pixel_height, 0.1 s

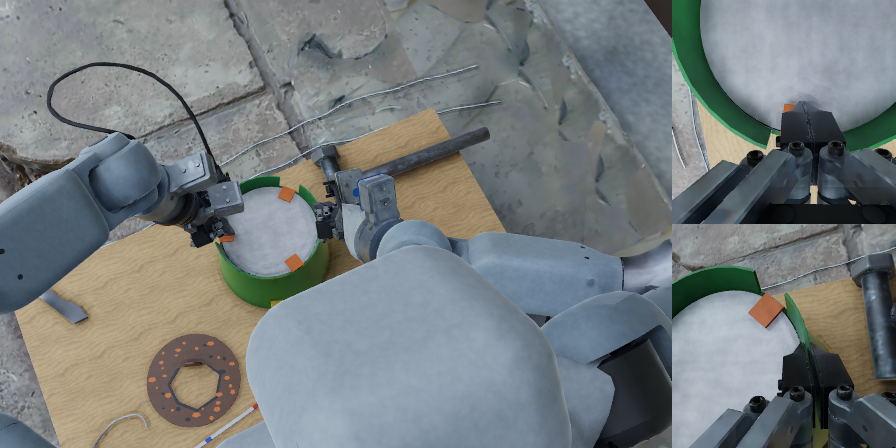R -32 1199 501, -44 72 54, 89 26 38, 3. L -162 1200 457, 34 93 10, 28 0 -96, 0. Camera 1481, 0 93 37, 100 0 0

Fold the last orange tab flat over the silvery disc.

R316206282500500500497 L224229305499499501500
